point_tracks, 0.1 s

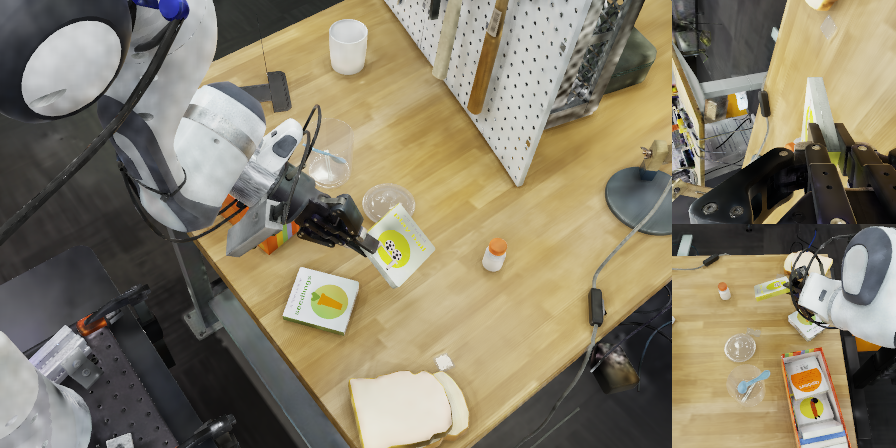R 42 31 965, 79 53 29, -50 29 82, 13. Camera 944, 0 -58 -81
0: (298.0, 200.3, 0.930)
1: (371.6, 242.4, 0.952)
2: (359.4, 248.5, 0.979)

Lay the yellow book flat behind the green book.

0: (322.9, 212.1, 0.945)
1: (389.9, 255.8, 0.977)
2: (382.2, 257.8, 0.994)
